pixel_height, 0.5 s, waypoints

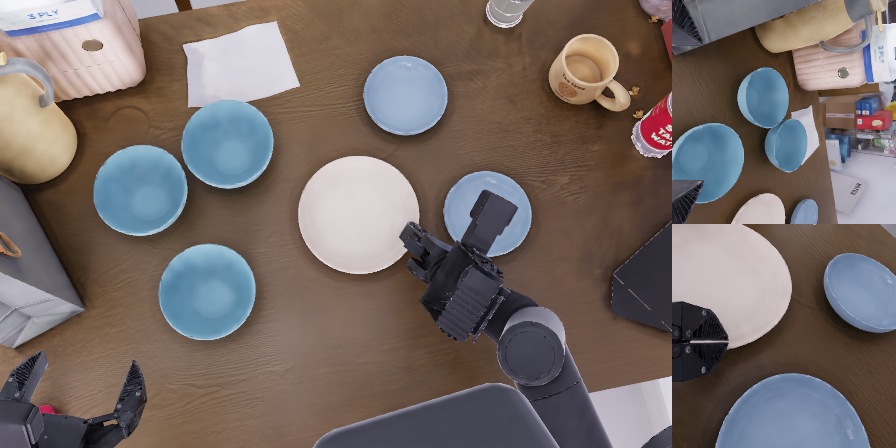R 123 1079 249, -20 81 54, 84 43 -32, 3. L -291 879 57, 9 58 81, 99 -1 -11, 108. Camera 1114, 0 97 24, 100 0 0

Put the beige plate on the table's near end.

R416239072501500501497
